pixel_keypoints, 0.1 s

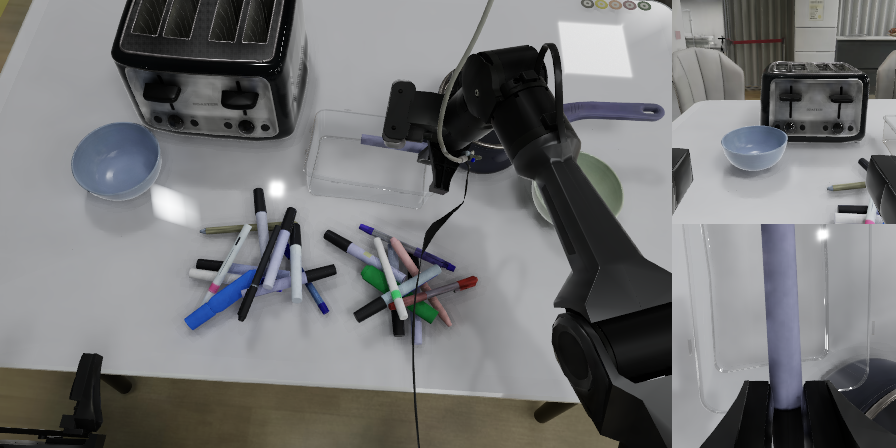R 128 -106 679, -15 15 98, 20 -96 18, 13. L -296 138 486, 5 -92 39, 100 7 2, 88. Camera 692, 0 -42 -91

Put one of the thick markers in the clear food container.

R605328533573379531576360526
